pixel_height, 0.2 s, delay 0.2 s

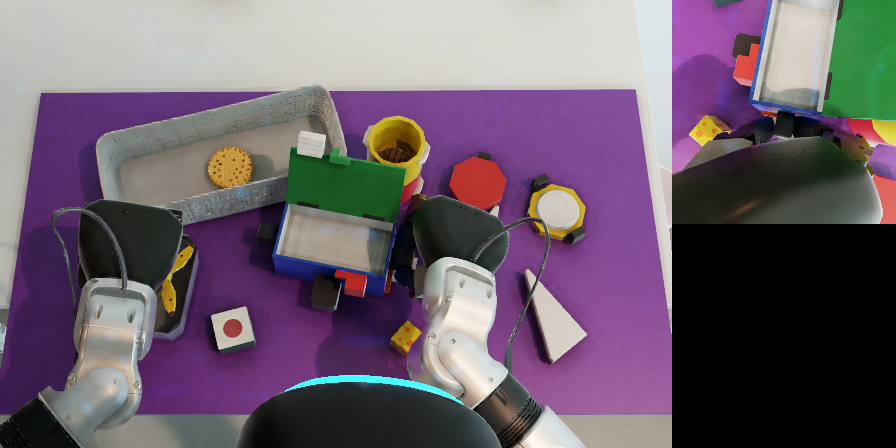R 59 818 285, -50 87 3, 3 -1 100, 16, tips -30 73 133, -27 95 125, -56 41 57. L -186 781 265, -12 99 7, 22 -5 97, 15, tips 0 72 130, 3 93 132, 44 42 57. Camera 855, -1 93 37, 100 1 0

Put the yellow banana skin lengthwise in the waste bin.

R408260038500500500484t500500500i500500500 L146276055500491504485i500500500
